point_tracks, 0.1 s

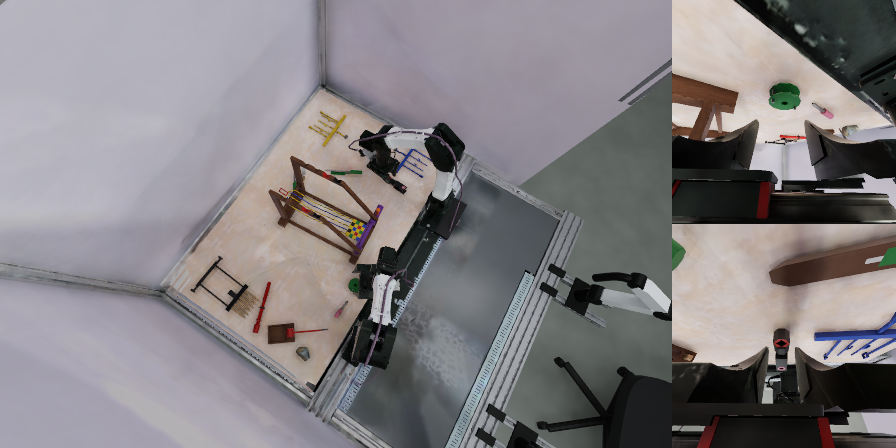R 228 -201 1375, 12 38 92, 65 -73 21, 41. L 80 225 1223, -23 28 93, 1 96 -28, 72. Camera 1298, 1 -28 -96
0: (390.1, 161.6, 1.265)
1: (384.9, 182.1, 1.369)
2: (393.6, 172.2, 1.382)
10: (367.0, 279.3, 1.110)
11: (357.4, 295.3, 1.210)
12: (356.6, 270.8, 1.235)

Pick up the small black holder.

0: (388.8, 162.9, 1.280)
1: (383.4, 183.0, 1.383)
2: (392.3, 173.1, 1.397)
10: (367.0, 279.3, 1.110)
11: (357.4, 295.2, 1.210)
12: (356.7, 270.9, 1.235)
